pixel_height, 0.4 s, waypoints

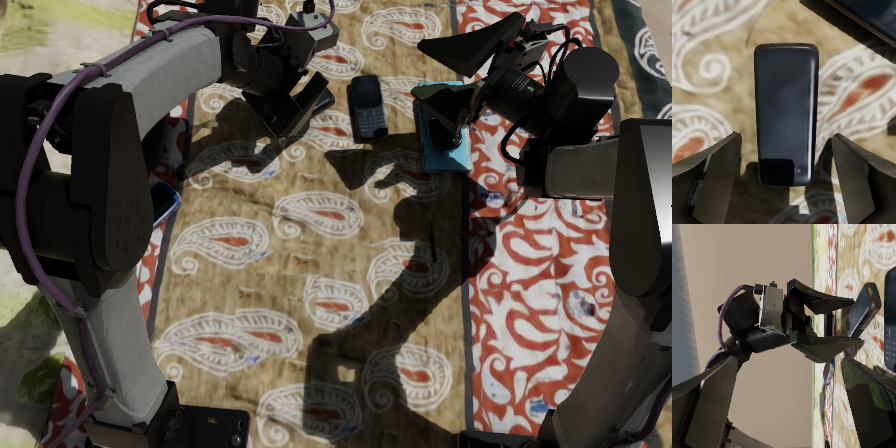R 100 515 409, -75 1 66, 0 100 -2, 85. L -96 624 428, 46 83 33, 59 -1 -81, 75. Camera 646, -4 94 35, 100 4 0

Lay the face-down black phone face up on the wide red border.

R427069131500500500501 L290108022500500500460
